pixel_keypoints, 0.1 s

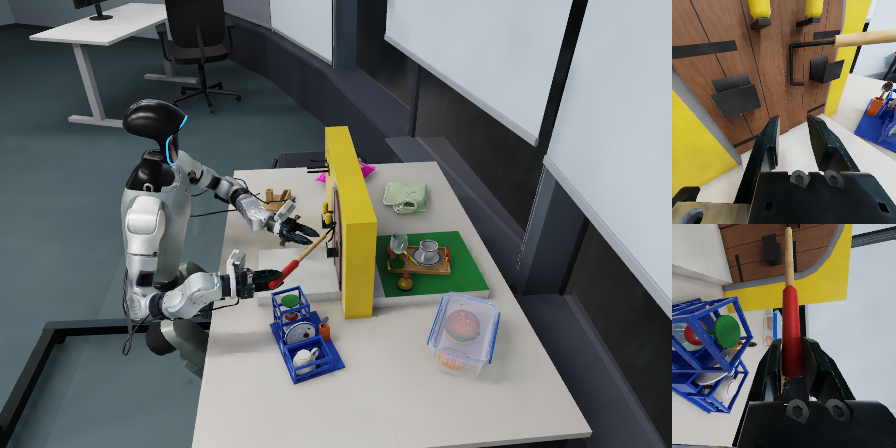R -129 124 1099, 93 -9 36, 18 -74 -64, 18. L -62 41 1332, 91 32 -25, -40 59 -70, 28. Camera 909, 0 -82 -57

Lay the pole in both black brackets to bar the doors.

R390592500442586495444577505 L432503491465536486475513485
